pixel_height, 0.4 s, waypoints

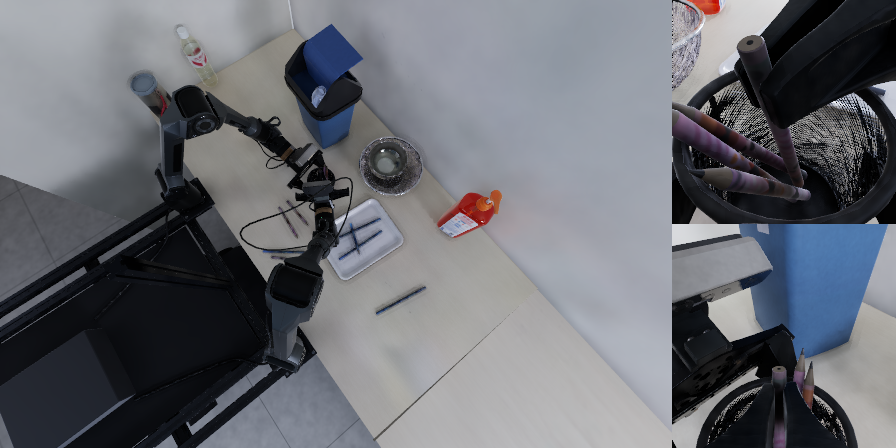R -48 789 369, -9 26 96, 100 0 9, 7. L -56 844 372, 72 41 -56, -61 0 -79, 86. Camera 911, 0 97 26, 100 0 0

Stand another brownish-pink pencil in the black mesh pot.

R321176128503500499493 L320183067500500500484
